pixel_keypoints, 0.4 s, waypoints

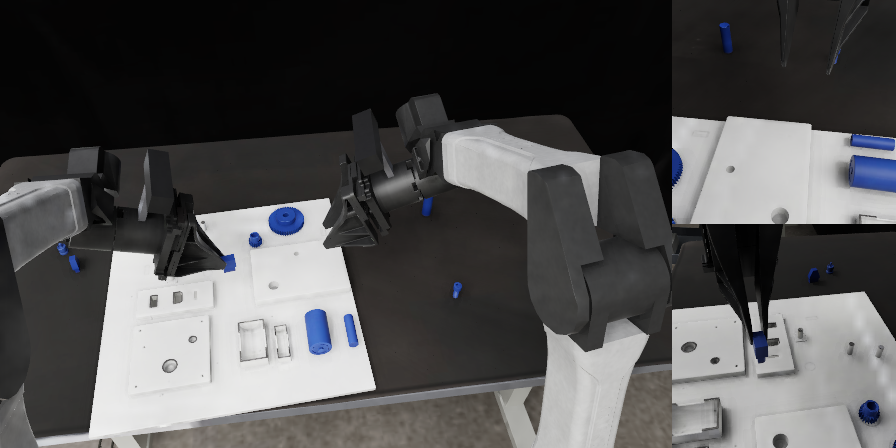R -6 14 768, -91 31 28, -3 -72 69, 36. L -170 54 768, 87 11 48, 28 68 -67, 9. Camera 707, -1 -68 -73

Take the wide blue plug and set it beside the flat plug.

R556482484479520536496481535 L213584473302555520295544507
